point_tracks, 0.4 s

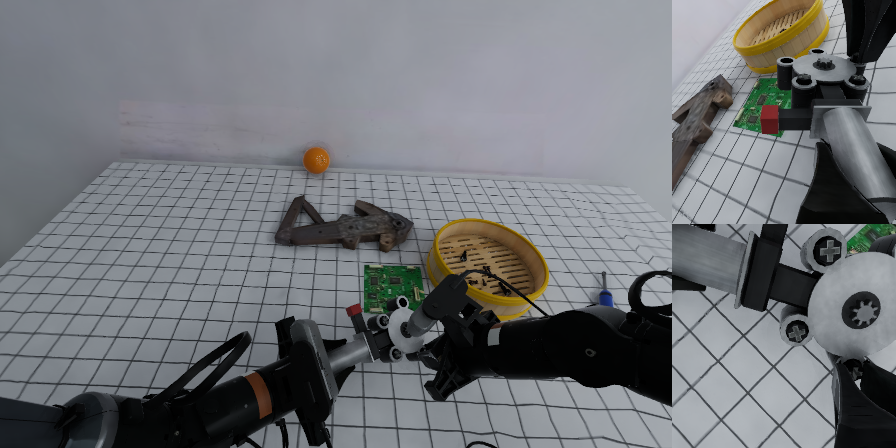R 138 190 448, -36 41 84, 72 -45 53, 11. L 8 186 426, 71 -4 70, 34 89 -29, 29. Camera 512, 4 -73 -68
0: (495.6, 347.7, 0.347)
1: (424.5, 360.9, 0.440)
2: (436.4, 346.5, 0.456)
10: (266.5, 394.6, 0.341)
11: (347.8, 375.7, 0.418)
12: (335.8, 339.8, 0.433)

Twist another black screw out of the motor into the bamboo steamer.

0: (498.5, 347.1, 0.343)
1: (432.3, 360.5, 0.439)
2: (430.9, 345.6, 0.448)
10: (266.4, 394.2, 0.341)
11: (344.8, 364.3, 0.422)
12: (339.8, 349.6, 0.427)
